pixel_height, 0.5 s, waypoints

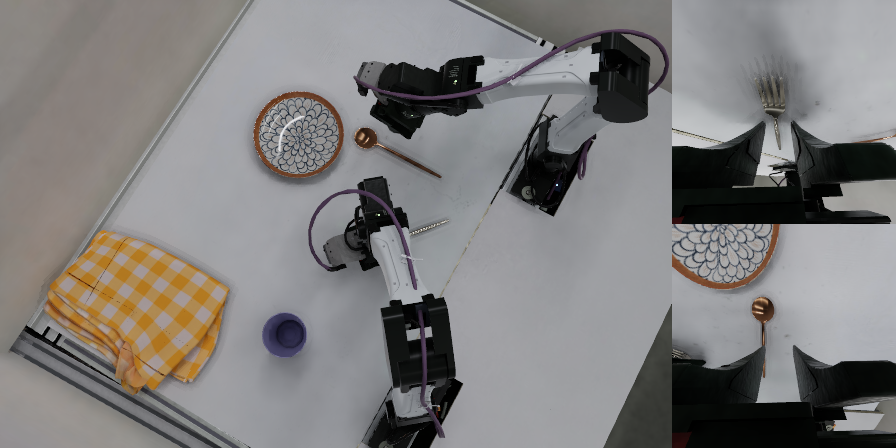R 114 1126 420, -46 87 20, 40 0 92, 42. L 108 1211 178, 0 100 -1, -35 0 94, 42. Camera 1224, -1 98 17, 100 1 0

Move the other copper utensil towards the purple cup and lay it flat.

R396119098500500500501 L391240013500500500458
